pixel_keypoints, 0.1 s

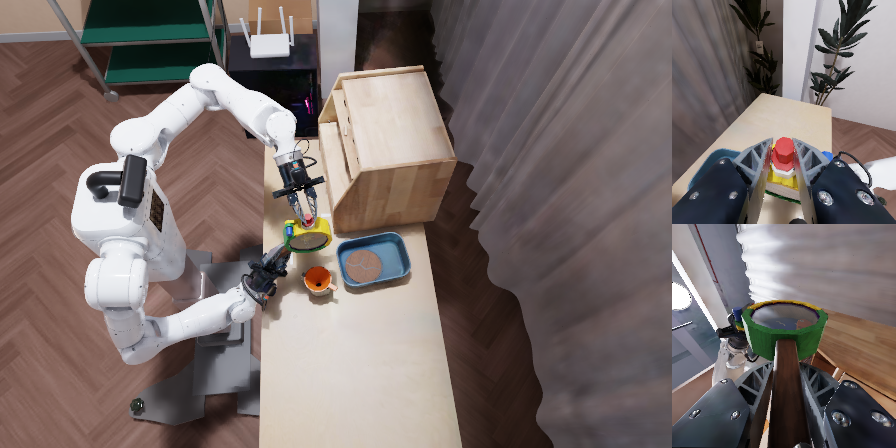R -161 74 1335, 60 -74 -29, 66 25 71, 24. L -78 -17 1186, 30 95 10, -92 32 -21, 21. Camera 1431, 1 -46 -89

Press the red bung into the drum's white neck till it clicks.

R427576500446534506451537494 L459430503469493505476490502
